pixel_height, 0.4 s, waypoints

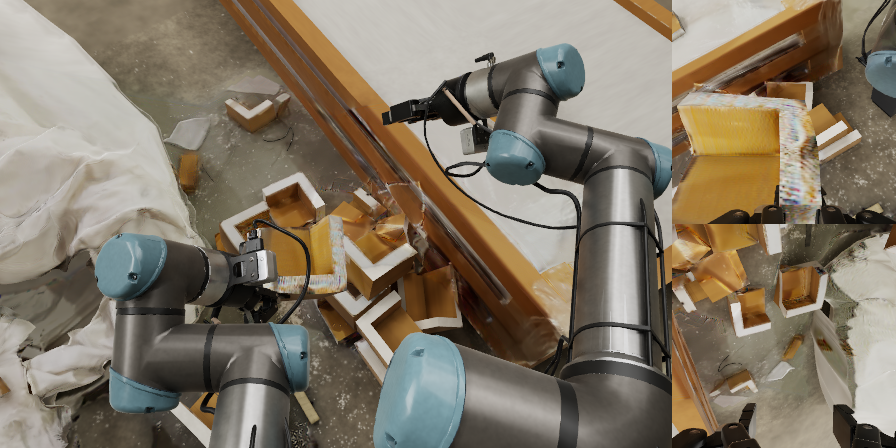R 114 687 638, -63 69 37, -77 -45 -47, 60. L -92 758 333, 45 85 28, 12 26 -96, 21. Camera 1257, 0 86 51, 100 0 0

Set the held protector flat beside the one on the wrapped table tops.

R355214552467510492499 L280288499500500500479
